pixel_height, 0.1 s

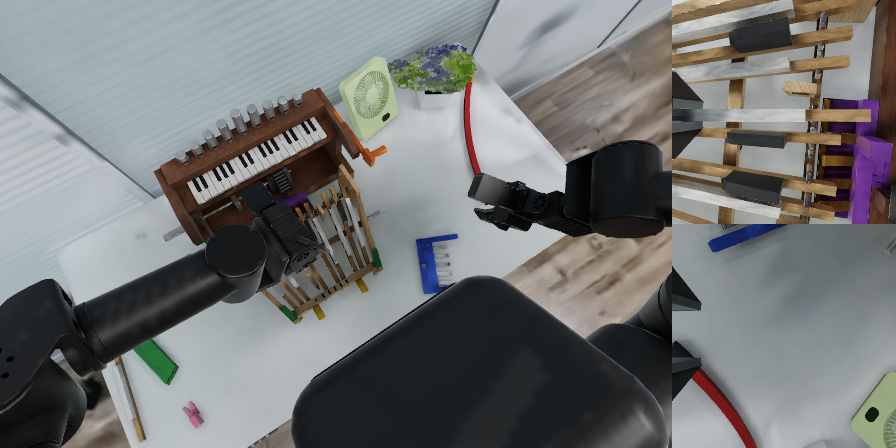R 322 731 285, -19 88 44, 34 -36 87, 36. L -75 744 158, 1 100 -1, 80 0 59, 9. Camera 848, 0 95 31, 100 0 0

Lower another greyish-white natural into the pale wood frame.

R493201104502517508501 L300262103500500500491
